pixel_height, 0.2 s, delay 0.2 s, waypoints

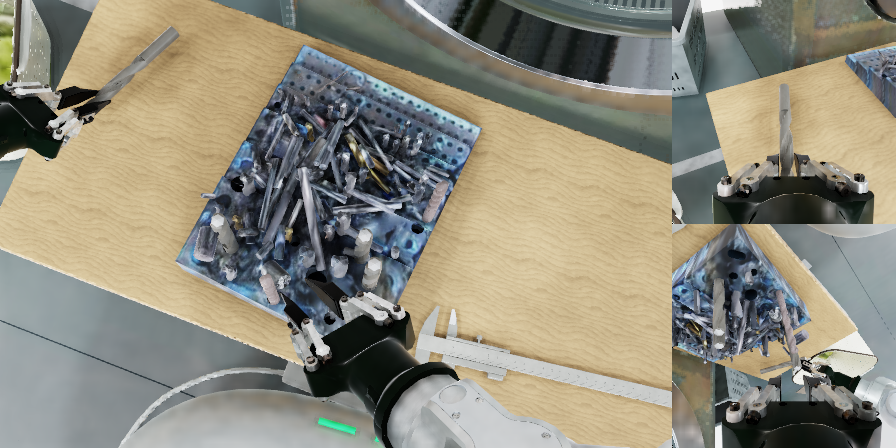R -31 728 99, -49 69 54, -84 -19 -51, 24. L -274 941 352, 49 71 51, 72 -1 -69, 16. Camera 1221, 0 98 21, 100 0 0

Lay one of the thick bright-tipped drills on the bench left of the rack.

R289306463504493491499 L101103262501499501484
